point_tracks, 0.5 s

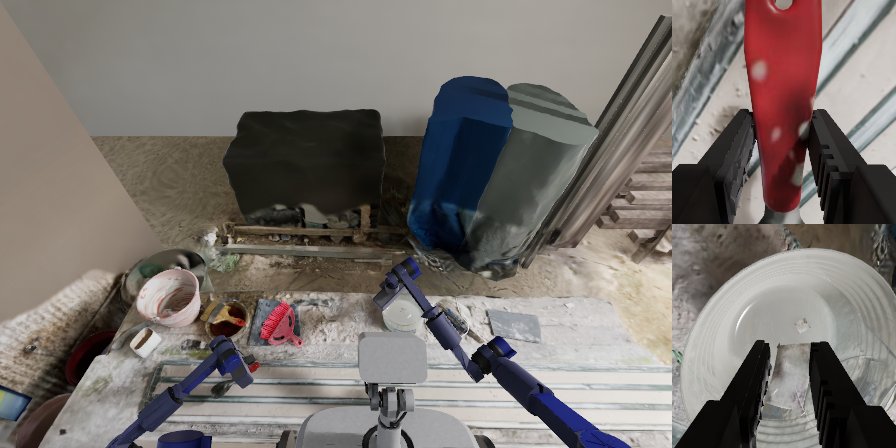R 220 288 1274, 16 40 90, 74 -66 16, 17. L -334 543 1185, 6 65 76, 57 60 -56, 22. Camera 1318, -2 -68 -74
0: (392.0, 290.7, 1.165)
1: (388.6, 300.5, 1.271)
2: (395.3, 294.0, 1.277)
10: (234.9, 361.5, 1.095)
11: (247.1, 377.3, 1.174)
12: (242.4, 367.4, 1.197)

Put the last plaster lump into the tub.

0: (404.1, 294.4, 1.238)
1: (404.4, 303.5, 1.340)
2: (407.5, 299.8, 1.344)
10: (234.9, 361.5, 1.095)
11: (245.8, 374.7, 1.180)
12: (243.6, 370.0, 1.191)
